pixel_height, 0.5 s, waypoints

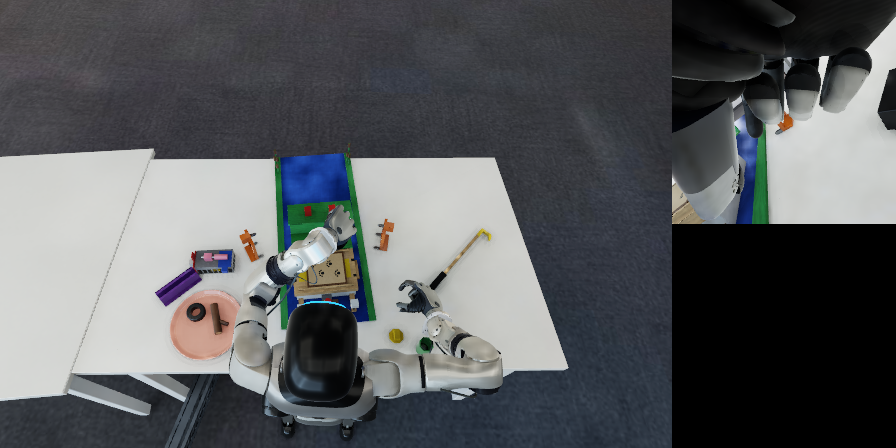R 190 1024 393, -70 70 14, -20 -1 -98, 34, tips -14 -74 125, -14 -121 125, -1 -83 78, 13 -85 73, 29 -88 66. L 13 860 489, -10 97 21, 73 -7 68, 27, tips 20 70 134, 19 110 132, 19 80 82, 32 83 74, 44 86 63. Camera 1119, 2 86 51, 100 -2 0

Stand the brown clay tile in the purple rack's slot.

R401297095500500500504t500500500i500500500 L344245220488465490505t500501500i500499500
